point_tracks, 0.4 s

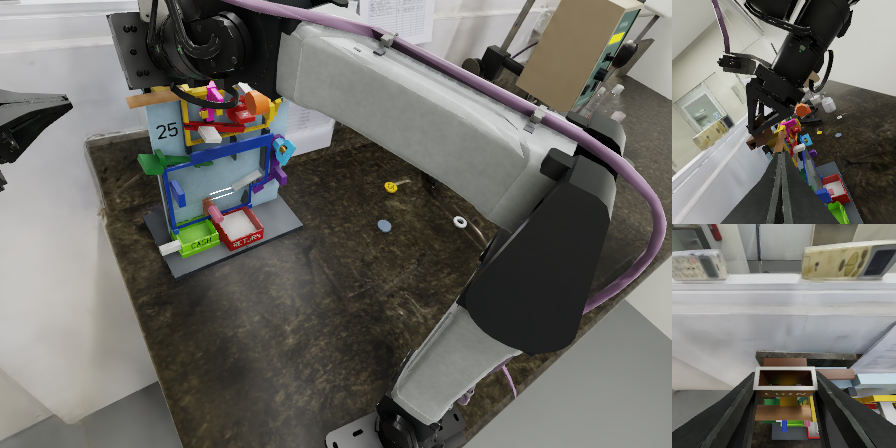R -212 -199 441, -61 -29 74, 78 -33 52, 44. L -275 -116 372, 79 -45 42, 48 87 2, 0. Camera 597, 20 -64 -74
0: (187.0, 46.4, 0.353)
1: (123.9, 54.9, 0.424)
2: (180.8, 49.7, 0.458)
10: (-101.5, 150.4, 0.322)
11: (59.5, 114.4, 0.372)
12: (49.4, 96.4, 0.371)

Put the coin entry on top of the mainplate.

0: (190.2, 50.6, 0.356)
1: (146.6, 55.6, 0.438)
2: (164.3, 53.9, 0.449)
10: (-101.4, 150.5, 0.322)
11: (59.6, 114.4, 0.372)
12: (49.4, 96.3, 0.371)
